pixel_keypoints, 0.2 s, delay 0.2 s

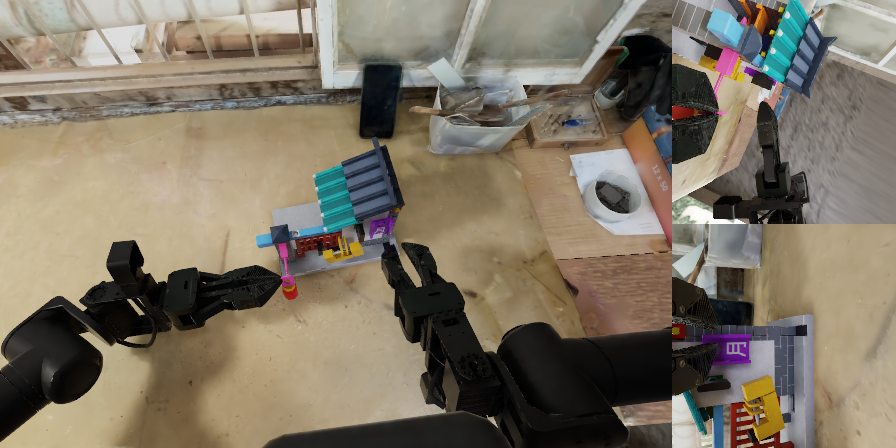R 104 38 617, -17 -58 80, -98 17 -8, 14. L -97 93 603, 98 -17 9, 19 68 -71, 3. Camera 718, 0 -40 -91

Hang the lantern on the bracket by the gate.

R589615500574532500551537499 L365603502441588504440574498
